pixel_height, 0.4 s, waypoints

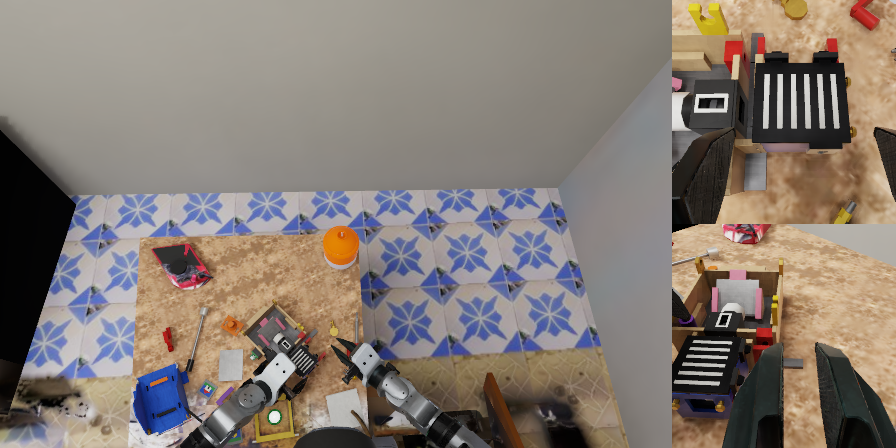R 19 1040 211, -74 25 63, 65 1 76, 14. L -77 1075 167, 50 69 52, 72 0 -69, 67. Camera 1146, 1 90 44, 100 -2 0

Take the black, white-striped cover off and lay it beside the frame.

R337345106500500500499 L301362050499499501501
